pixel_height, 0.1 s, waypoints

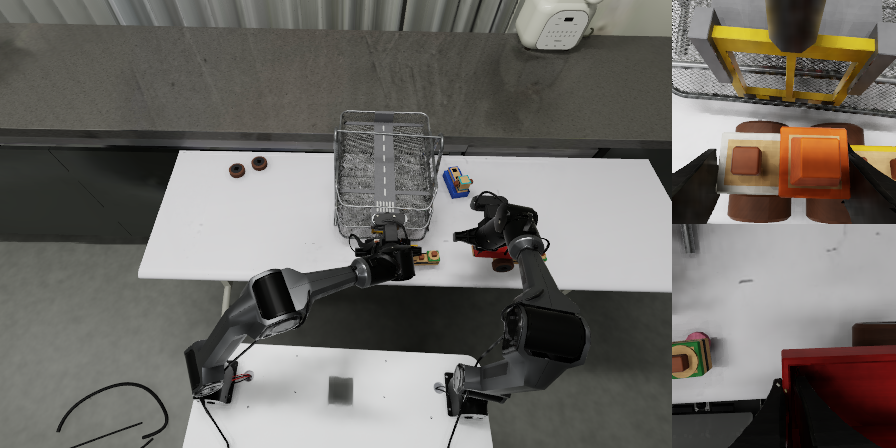R 350 811 438, 1 97 26, 100 0 -5, 4. L 117 825 440, -1 81 59, 100 0 2, 63. Camera 938, -1 85 53, 100 1 0

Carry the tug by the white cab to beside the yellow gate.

R477245127500499500496 L383246109502500500487
